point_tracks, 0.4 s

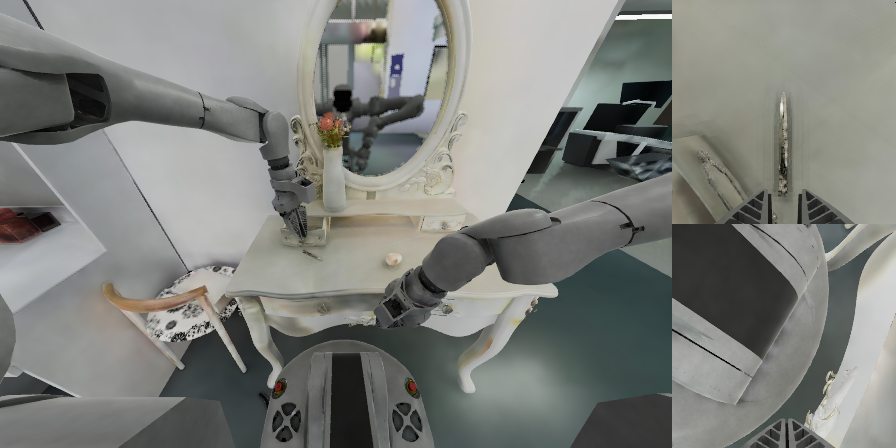R 123 271 533, -24 68 69, -51 -69 51, 0. L -117 39 660, 14 82 56, -53 54 -66, 15. Base. Camera 478, -1 -84 -55
0: (401.4, 305.3, 0.450)
1: (382.9, 326.0, 0.528)
2: (378.4, 319.1, 0.538)
10: (292.3, 204.6, 0.594)
11: (298.3, 238.4, 0.649)
12: (304.9, 232.5, 0.672)
base: (0.000, 0.000, 0.000)

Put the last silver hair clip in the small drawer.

10: (296.6, 209.1, 0.599)
11: (301.3, 243.1, 0.652)
12: (310.0, 235.2, 0.682)
